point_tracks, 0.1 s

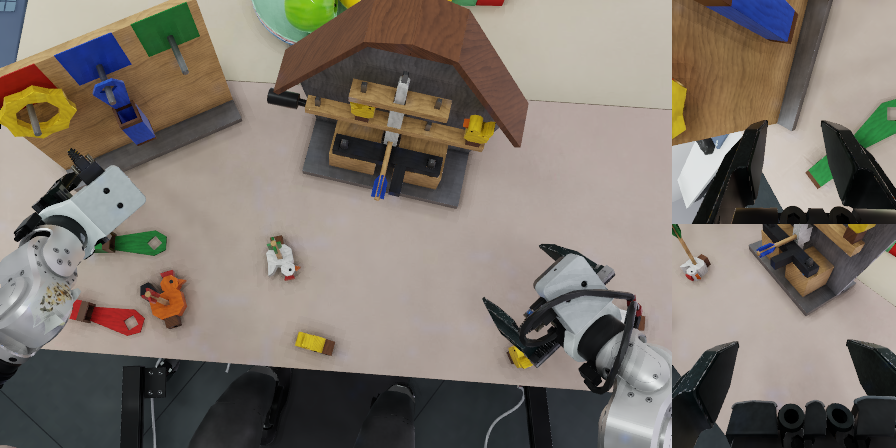R 196 58 683, -50 -47 73, 74 -66 8, 82. L -282 -37 741, -4 -48 88, 55 72 42, 41. Camera 820, 0 -24 -97
0: (610.7, 346.5, 0.596)
1: (485.2, 310.1, 0.679)
2: (554.0, 246.3, 0.687)
10: (57.3, 244.7, 0.636)
11: (110.9, 211.3, 0.754)
12: (73.5, 172.0, 0.728)

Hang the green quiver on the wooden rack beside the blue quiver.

0: (610.8, 346.5, 0.596)
1: (485.2, 310.1, 0.679)
2: (554.1, 246.2, 0.687)
10: (54.0, 230.4, 0.637)
11: (104.8, 221.1, 0.760)
12: (73.3, 176.3, 0.742)
